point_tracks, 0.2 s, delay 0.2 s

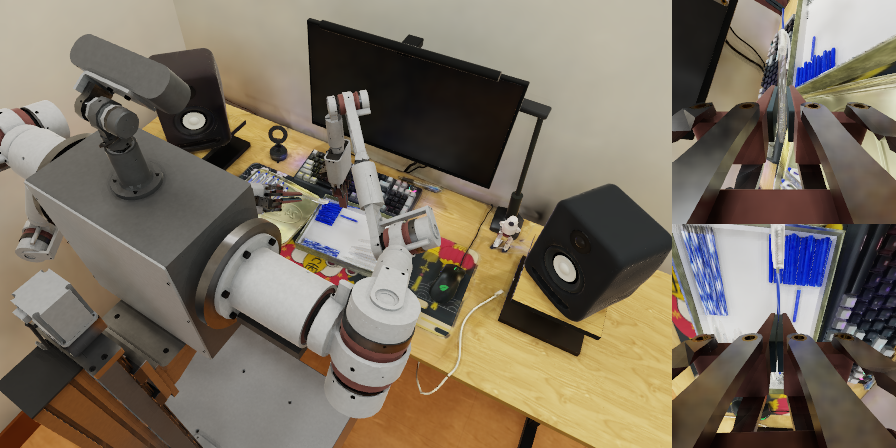R 21 -61 1302, 10 66 75, 35 -72 59, 1. L -115 -79 1343, 86 -7 50, -10 94 32, 8. Camera 1081, 0 -63 -78
0: (339.8, 170.1, 1.212)
1: (342.4, 204.7, 1.296)
2: (344.9, 199.5, 1.308)
10: (256.6, 198.7, 1.283)
11: (295.6, 201.4, 1.347)
12: (296.4, 192.1, 1.338)

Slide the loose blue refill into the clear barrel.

0: (329.6, 168.1, 1.220)
1: (333.0, 202.2, 1.304)
2: (335.5, 197.2, 1.316)
10: (256.6, 198.6, 1.283)
11: (295.7, 200.0, 1.346)
12: (296.2, 193.3, 1.340)
